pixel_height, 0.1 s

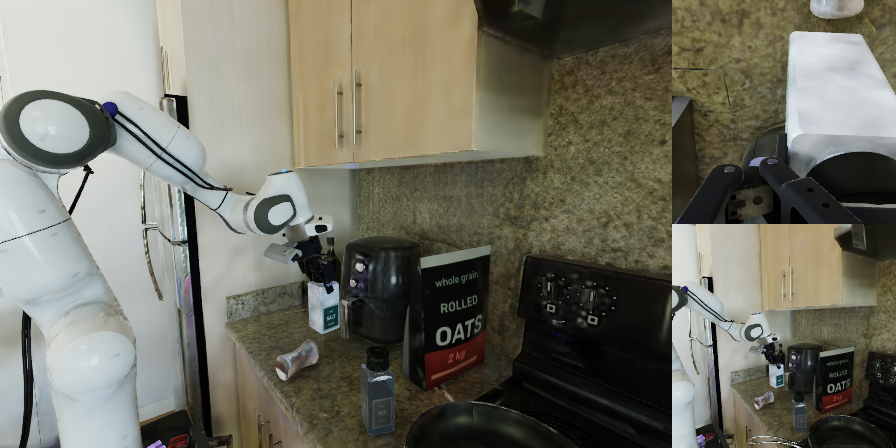R -45 301 858, 27 94 21, -62 0 79, 69. Camera 530, 0 14 99, 100 2 0

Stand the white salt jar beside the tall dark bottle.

R321281235499497501459
